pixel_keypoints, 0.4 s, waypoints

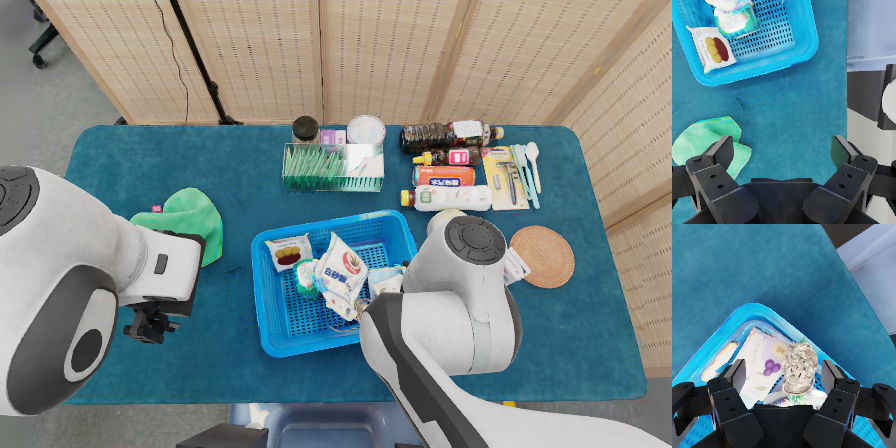R 135 165 710, -7 45 89, -61 68 -39, 68. L -236 105 557, 1 36 93, -8 93 -36, 85. Camera 875, 1 -37 -93

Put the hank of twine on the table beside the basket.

R578610497575609499547665494
